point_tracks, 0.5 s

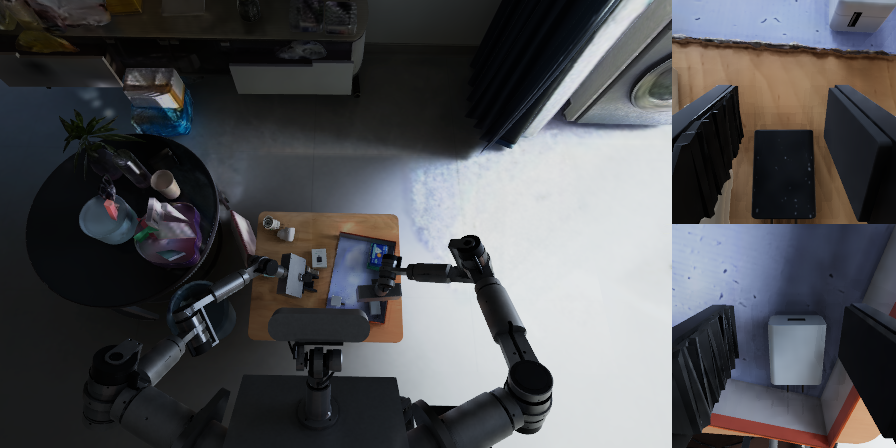R 138 271 1464, -3 33 94, 100 -5 5, 52. L -86 224 1506, 58 34 74, -9 93 -35, 42. Camera 1529, 1 -35 -94
0: (378.3, 292.9, 1.351)
1: (364.2, 299.0, 1.462)
2: (383.7, 297.8, 1.466)
10: (291.9, 276.2, 1.417)
11: (312.1, 292.0, 1.495)
12: (314.0, 275.8, 1.516)

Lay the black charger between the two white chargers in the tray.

0: (378.3, 292.9, 1.350)
1: (364.4, 299.0, 1.462)
2: (383.4, 297.8, 1.466)
10: (292.1, 276.8, 1.424)
11: (312.2, 292.4, 1.503)
12: (314.1, 276.4, 1.524)
